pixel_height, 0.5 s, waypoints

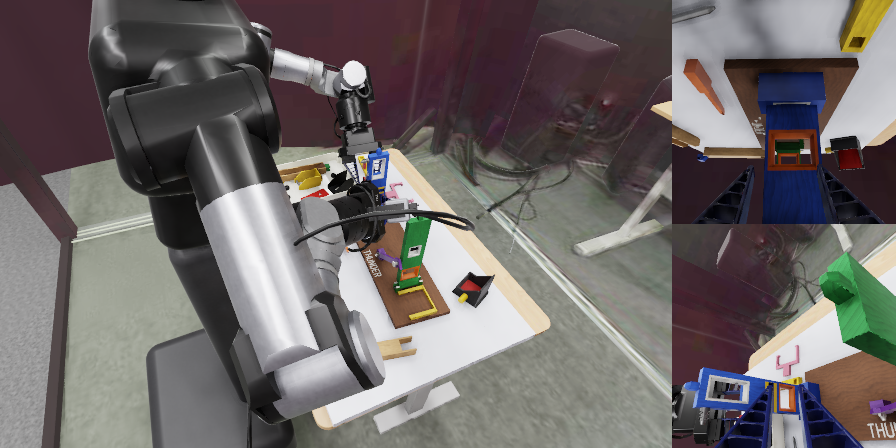R 115 589 617, 63 39 67, 18 77 -62, 21. L 84 699 826, 19 75 -63, 95 1 30, 48. Camera 821, 0 72 69, 100 0 0

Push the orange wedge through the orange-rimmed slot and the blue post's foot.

R389206232500500500499 L351196086525500507478
